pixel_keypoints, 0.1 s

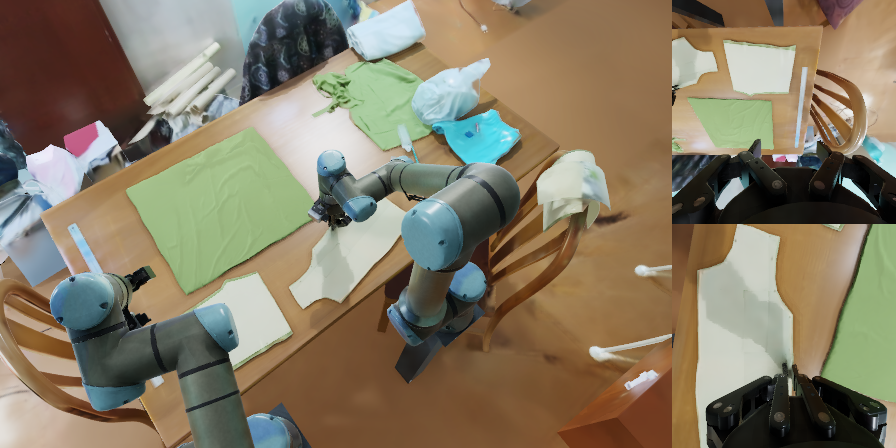R -9 1 1421, 0 51 86, -78 -54 32, 9. L -435 136 913, -29 10 95, -80 52 -30, 88. Camera 1276, 0 -50 -86

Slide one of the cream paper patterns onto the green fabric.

R497465490500499492495495490
